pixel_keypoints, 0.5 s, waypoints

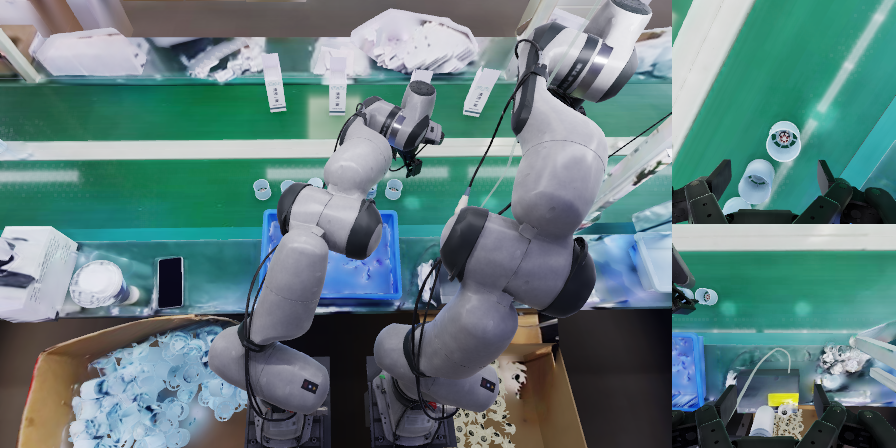R 494 -211 976, -2 46 89, 100 -1 3, 78. L 217 -190 1311, -1 45 89, 52 77 -38, 85. Camera 1220, 1 -46 -89

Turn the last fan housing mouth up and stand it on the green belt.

R721322499678375500714374499 L569384501571432502555402500
